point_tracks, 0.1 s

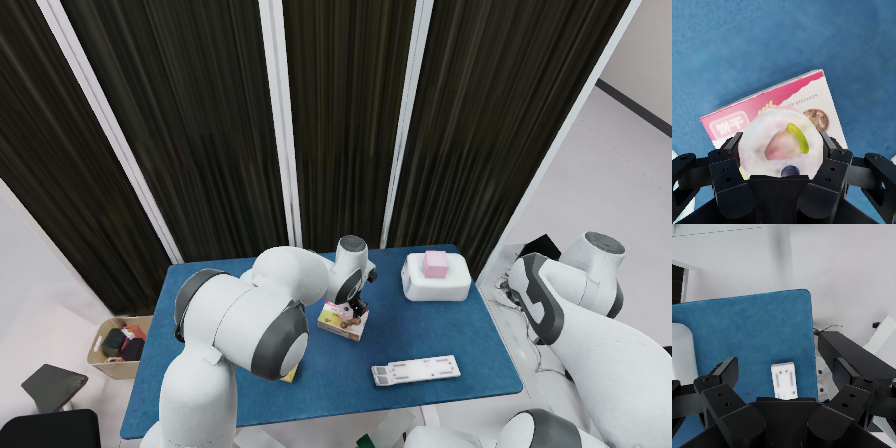R 506 262 892, -2 70 72, 0 72 -70, 85. L 37 276 1135, -2 69 72, 74 50 -45, 64. Camera 1106, 2 -69 -72
0: (553.4, 300.4, 0.806)
1: (523.8, 307.4, 0.928)
2: (539.8, 344.8, 0.855)
10: (349.1, 287.5, 1.048)
11: (357.1, 315.6, 1.116)
12: (337.9, 300.1, 1.154)

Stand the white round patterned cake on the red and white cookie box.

0: (553.4, 300.5, 0.806)
1: (523.8, 307.4, 0.928)
2: (539.8, 344.9, 0.855)
10: (348.7, 288.0, 1.047)
11: (352.0, 312.5, 1.123)
12: (341.9, 304.3, 1.144)
